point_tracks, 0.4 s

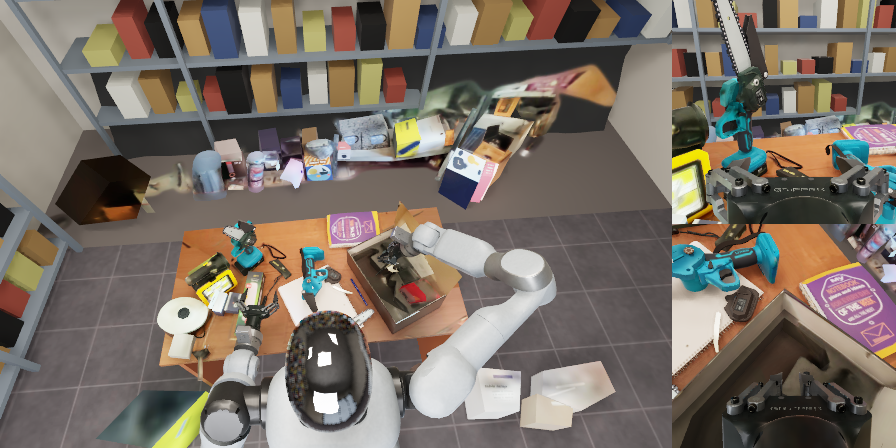R 173 133 1428, -41 29 87, 38 -81 45, 20. L -265 232 1316, 5 -66 75, 100 3 -4, 102. Camera 1393, -1 -56 -83
0: (397.6, 251.5, 1.324)
1: (378.9, 262.8, 1.419)
2: (382.2, 254.0, 1.437)
10: (254.7, 317.3, 1.226)
11: (278.9, 289.4, 1.314)
12: (245.2, 288.0, 1.318)

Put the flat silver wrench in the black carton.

0: (384.1, 258.2, 1.291)
1: (366.2, 269.7, 1.387)
2: (370.2, 259.3, 1.406)
